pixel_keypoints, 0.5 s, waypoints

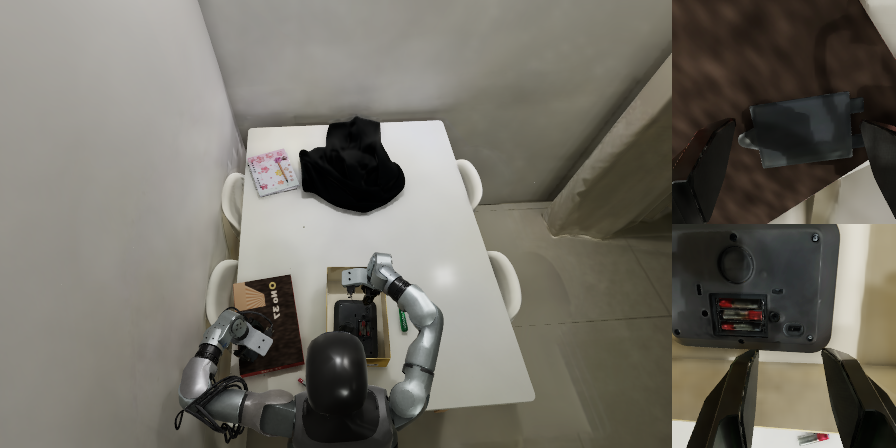R 89 216 1104, -18 65 74, 4 -74 67, 34. L -239 360 1093, 20 62 76, -47 74 -48, 73. Camera 1164, 1 -54 -84

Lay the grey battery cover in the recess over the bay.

R581600464560632480564612471 L403659504409707501429661505
